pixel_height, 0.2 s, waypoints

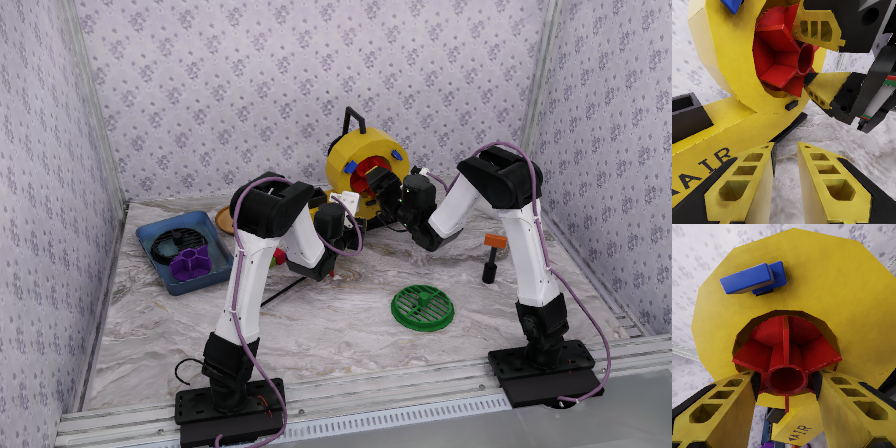R 94 769 1245, -44 -1 90, 38 90 20, 50. L 42 831 1171, 35 18 92, 93 -1 -36, 20. Camera 941, 0 58 81, 100 0 0

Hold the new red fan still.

R374180171494500511459 L354218114496498484499
